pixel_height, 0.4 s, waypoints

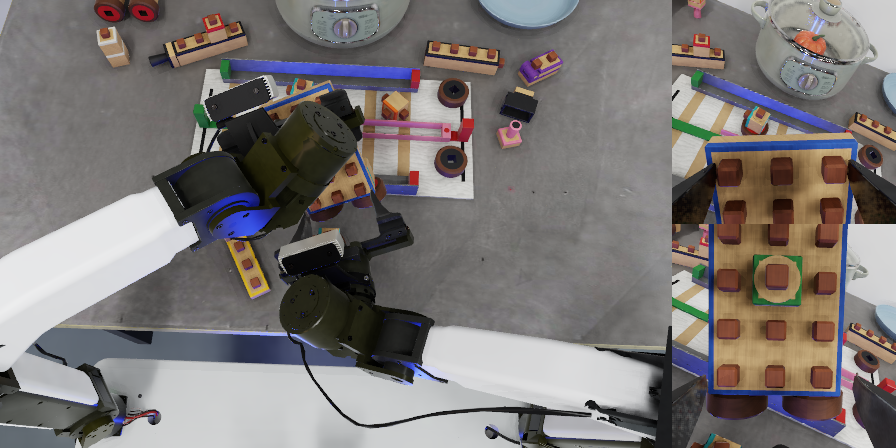R 0 628 256, -8 32 94, 92 -33 19, 87. L -51 538 340, 3 56 83, 93 -32 18, 77. Camera 795, -1 94 35, 100 1 0

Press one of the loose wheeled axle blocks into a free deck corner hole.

R343229174500500500501 L287104271502496498459
